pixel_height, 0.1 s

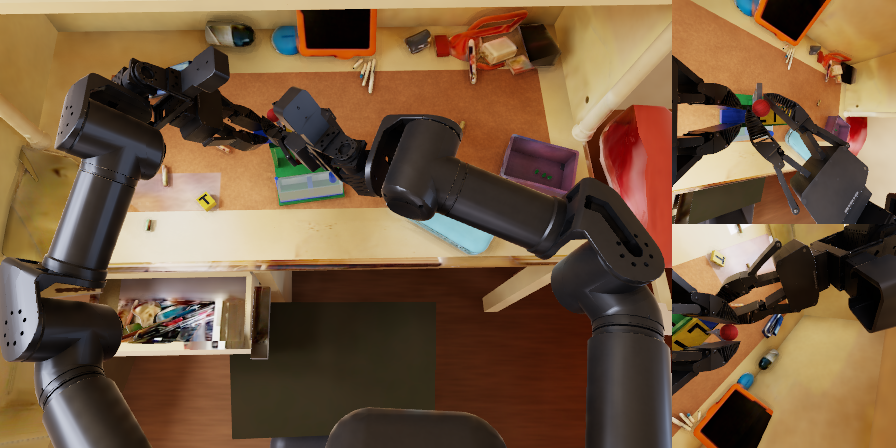R -105 761 460, -61 48 64, 64 -19 75, 24. L -137 795 446, 67 74 10, 14 0 -99, 20. Camera 974, 0 94 33, 100 0 0

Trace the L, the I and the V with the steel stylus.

R276118211500500500476 L259134180500500500480
